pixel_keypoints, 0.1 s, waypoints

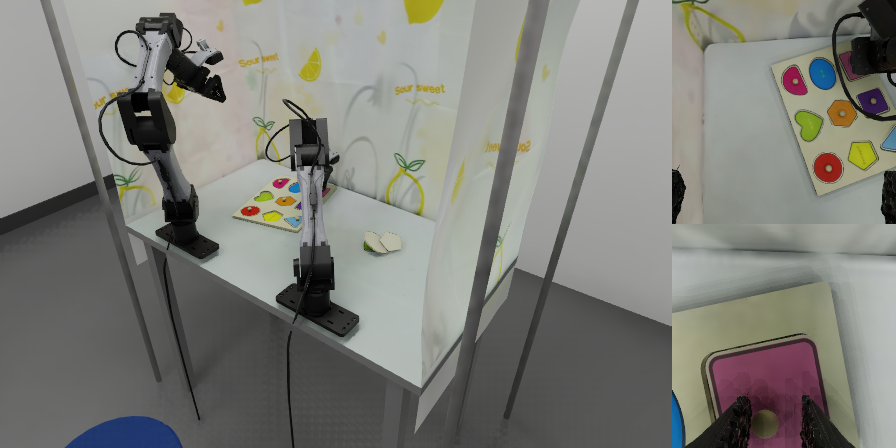R -52 -121 1582, 18 56 81, 82 37 -44, 26. L -343 -359 1344, 45 38 81, 73 37 -57, 94. Camera 787, 0 -84 -54

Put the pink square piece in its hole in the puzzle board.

R475405499476437501490446499 L347266500390314498365300502
